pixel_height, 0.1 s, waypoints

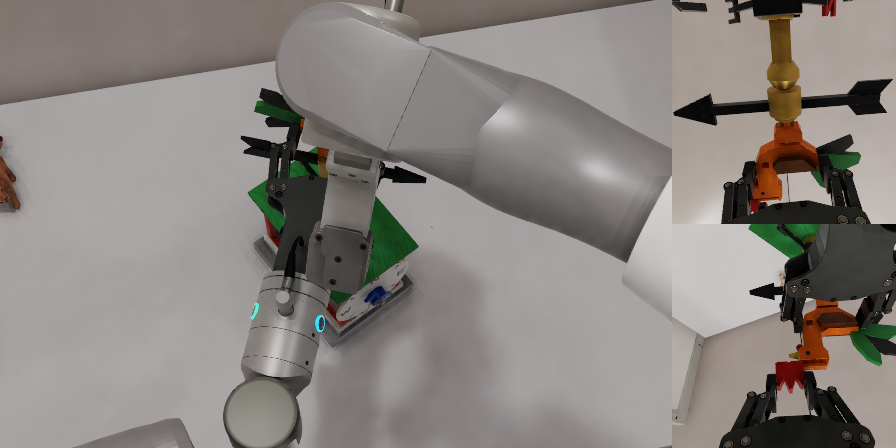R 43 644 380, 11 88 46, -98 0 21, 26. L -4 708 380, 20 4 98, -98 0 20, 61. Camera 1065, 0 92 39, 100 0 0

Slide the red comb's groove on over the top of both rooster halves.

R381106420500500500484 L331144356500500500485
